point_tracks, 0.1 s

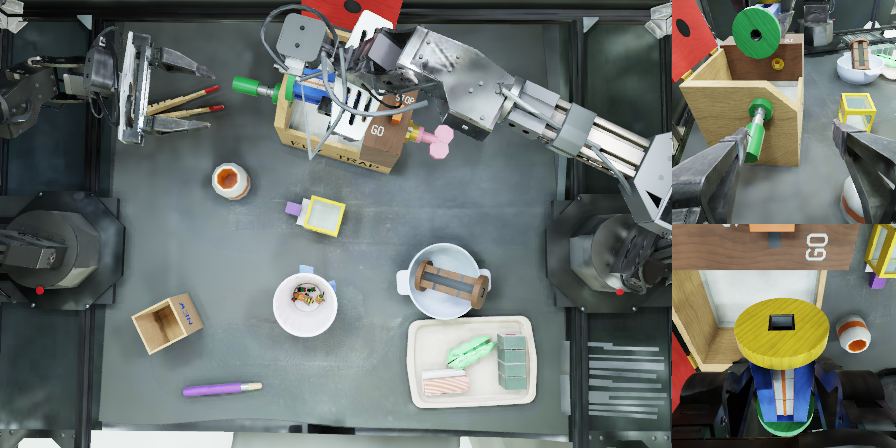R -9 -183 711, -42 -7 91, -28 96 -5, 38. L -191 -179 741, 98 10 15, -10 99 -3, 63. Camera 910, 0 -6 -100
0: (370.7, 76.5, 0.602)
1: (335.2, 73.0, 0.712)
2: (323.4, 112.3, 0.709)
10: (118.1, 89.3, 0.724)
11: (201.6, 129.2, 0.740)
12: (207.6, 72.5, 0.743)

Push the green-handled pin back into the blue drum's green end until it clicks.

0: (370.7, 76.4, 0.602)
1: (333.3, 79.0, 0.712)
2: (325.2, 106.0, 0.710)
10: (120.0, 85.2, 0.739)
11: (201.0, 123.7, 0.748)
12: (207.4, 67.9, 0.753)
